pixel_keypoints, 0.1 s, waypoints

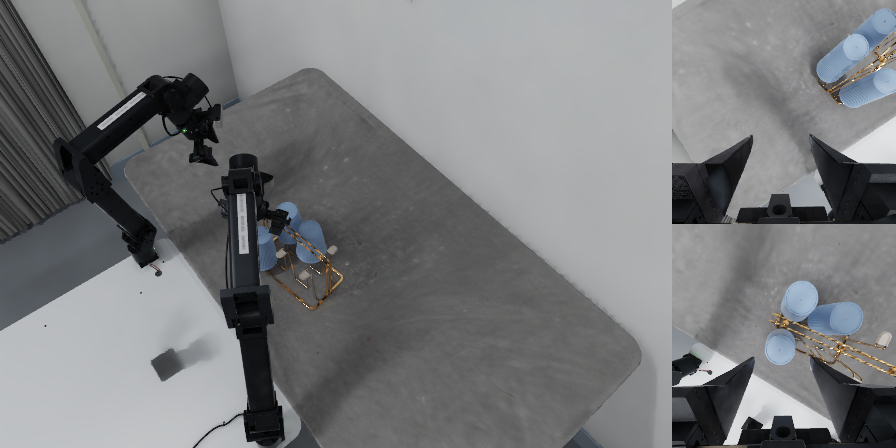R -185 1 1216, 3 34 94, 94 30 -14, 73. L -320 -190 1317, 35 47 81, 9 84 -53, 74. Camera 1224, 0 -54 -84

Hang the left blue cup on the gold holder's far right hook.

R410467508403487508440505504 L353350499379413498381377496
